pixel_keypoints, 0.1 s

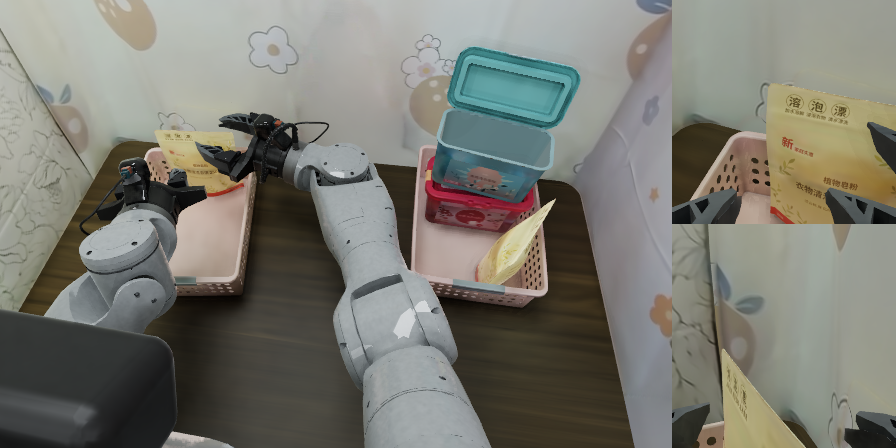R -217 -156 775, -91 -35 22, 41 -73 54, 65. L -281 -76 698, -21 -52 83, 97 -21 12, 37. Camera 703, -2 -56 -83

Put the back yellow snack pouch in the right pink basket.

R437407496367393503390357492 L316485500345423500306434500
